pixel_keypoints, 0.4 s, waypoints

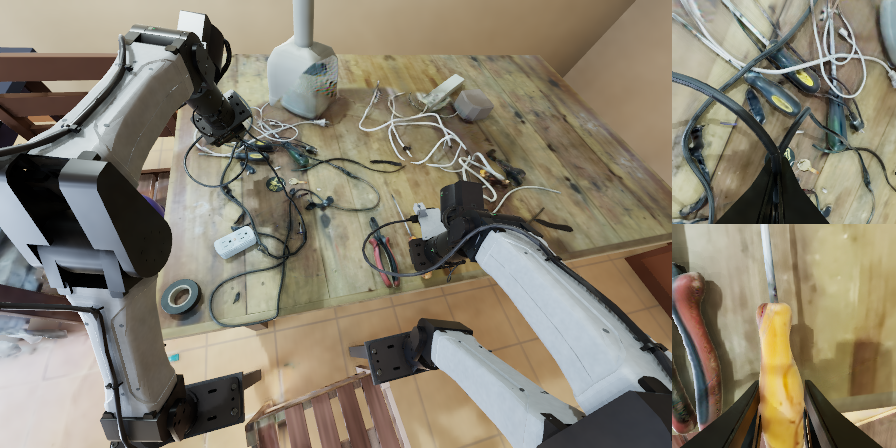R 202 80 572, -4 28 96, 99 -14 8, 30. L -228 -204 560, -3 8 100, 79 -61 7, 5. Camera 566, 11 -46 -88

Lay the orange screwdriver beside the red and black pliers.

R605541547576553542592549537 L378325499405365499399372500
